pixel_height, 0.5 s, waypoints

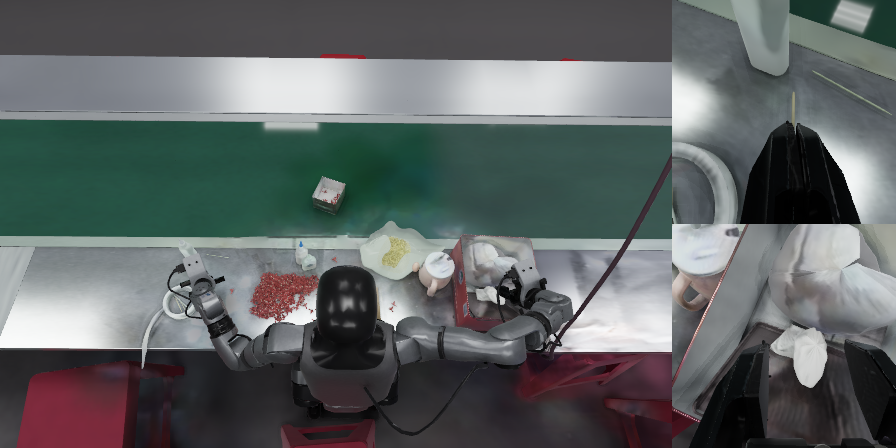R 461 992 353, -21 79 57, 94 1 34, 44. L -384 1110 434, -33 65 69, 91 2 42, 1. Camera 1167, 1 88 47, 100 -1 0

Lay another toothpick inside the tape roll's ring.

R507286173500500500501 L176300044488509492499
